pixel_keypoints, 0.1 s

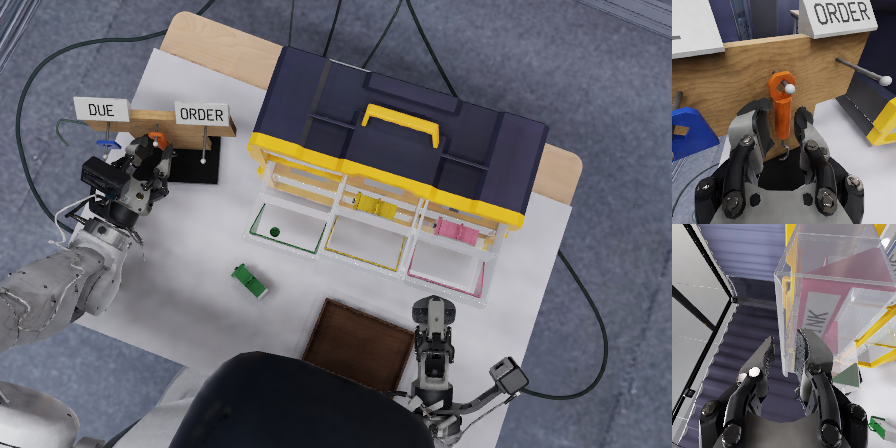R 136 107 1088, 4 -100 -4, 6 -4 100, 21. L -284 -125 1283, 46 -88 14, 89 46 -7, 23. Camera 1376, 0 -15 -99

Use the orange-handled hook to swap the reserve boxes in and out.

R595747500600621498598614502 L288481500330388501319380499
